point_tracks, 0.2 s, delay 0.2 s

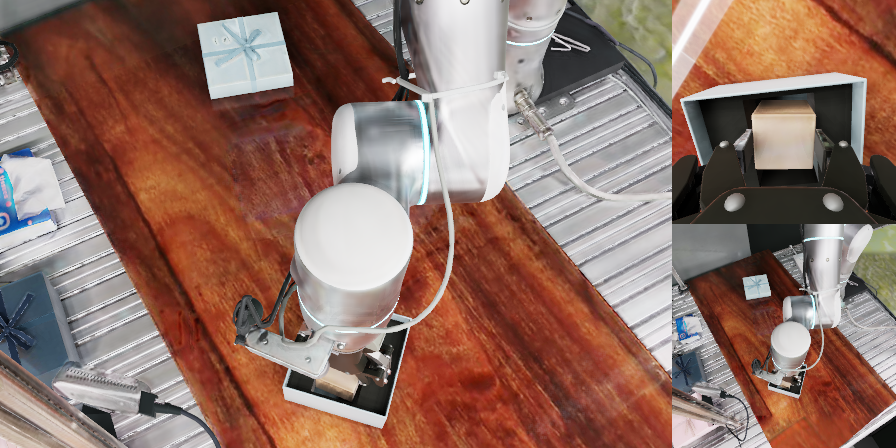R 7 195 942, -2 45 89, -92 -35 15, 56. Camera 998, 2 -45 -89
0: (344.1, 341.3, 0.835)
1: (367.3, 377.9, 0.937)
2: (315.8, 356.5, 0.948)

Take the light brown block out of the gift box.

0: (348.4, 327.2, 0.777)
1: (366.8, 366.2, 0.879)
2: (323.3, 348.4, 0.889)
